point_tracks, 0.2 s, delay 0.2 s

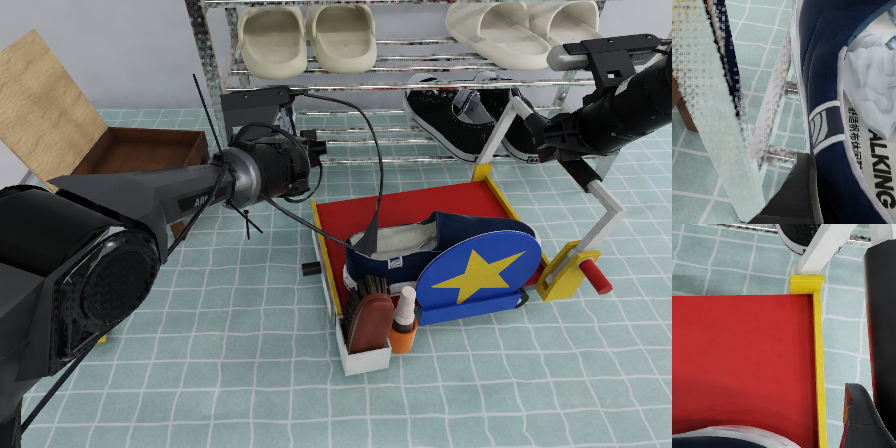R 284 -95 548, -10 16 98, 98 -15 13, 26. L -96 -121 686, -16 -25 96, 98 -13 13, 72. Camera 538, -1 -69 -72
0: (630.4, 109.7, 0.431)
1: (541.3, 152.0, 0.545)
2: (573.9, 147.3, 0.551)
10: (278.5, 155.4, 0.571)
11: (304.6, 145.4, 0.692)
12: (247.1, 151.6, 0.680)

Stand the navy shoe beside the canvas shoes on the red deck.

0: (631.2, 110.2, 0.432)
1: (542.4, 152.4, 0.547)
2: (575.0, 147.7, 0.552)
10: (251.9, 153.6, 0.510)
11: (291.7, 150.2, 0.625)
12: (257.5, 147.6, 0.629)
